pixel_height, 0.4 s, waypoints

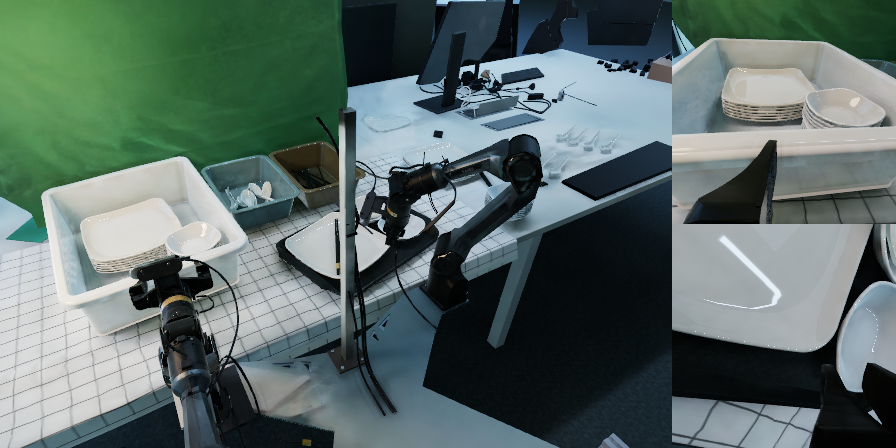R 161 692 928, 6 88 47, 34 -46 82, 28. L -341 614 671, -40 19 90, 91 -4 41, 100. Camera 772, 0 59 81, 100 0 0

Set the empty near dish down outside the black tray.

R411228086519452487496
